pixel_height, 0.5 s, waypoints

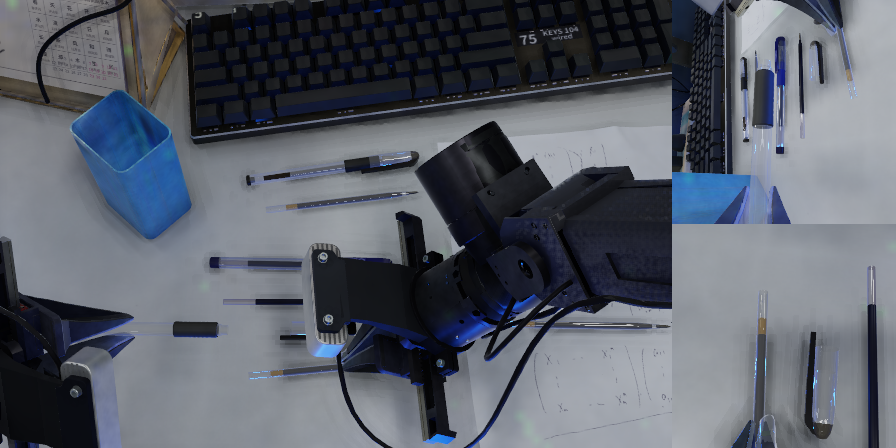R -25 704 308, -67 74 -5, -7 0 100, 3. L -186 618 296, 69 47 55, -3 78 -63, 10. Camera 715, -5 85 52, 100 6 0

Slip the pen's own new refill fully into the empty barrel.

R389328106500512499497 L115331097500500500490
